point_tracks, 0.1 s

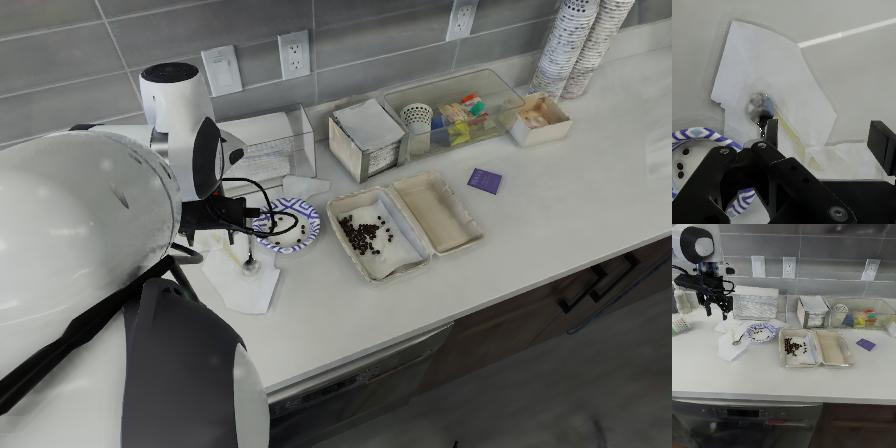R -231 30 800, -6 64 76, -99 4 -12, 70. Camera 998, 0 -60 -80
0: (200.6, 195.2, 0.708)
1: (236.6, 238.9, 0.805)
2: (187.1, 240.9, 0.795)

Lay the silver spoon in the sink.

0: (217.0, 188.5, 0.740)
1: (251.7, 229.0, 0.838)
2: (204.5, 233.0, 0.828)
